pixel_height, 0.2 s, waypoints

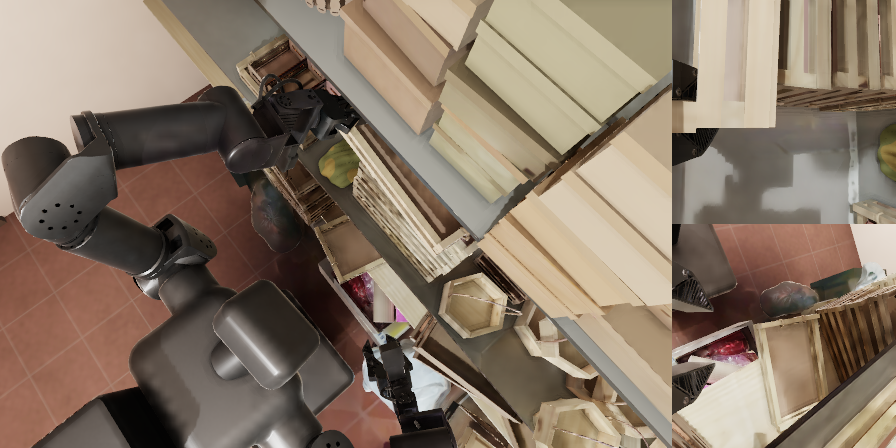R 113 1111 -3, -15 81 57, 97 0 26, 46. L 69 745 480, 70 53 48, -58 3 82, 17. Camera 1531, 0 96 28, 100 0 0

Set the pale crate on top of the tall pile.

R378343420500500500501 L378107790501498500483
